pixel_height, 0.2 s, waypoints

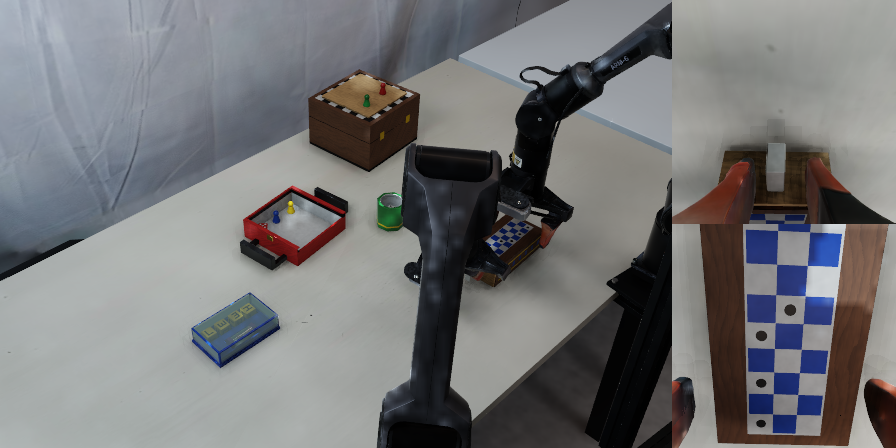R 300 830 1013, 1 100 0, -74 1 68, 90. L 208 836 920, 34 87 35, -73 0 68, 26. Camera 870, 0 63 78, 100 0 0

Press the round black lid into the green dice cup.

R522204085500502501497 L466255073502504503501
